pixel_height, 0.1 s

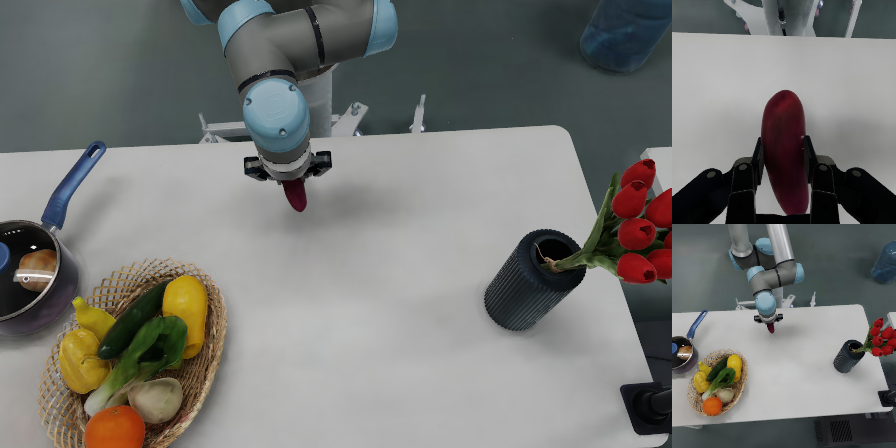R -73 777 504, -2 95 32, 100 -1 9, 39. Camera 858, 1 88 47, 100 -1 0

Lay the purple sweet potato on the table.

R297180036502499501461
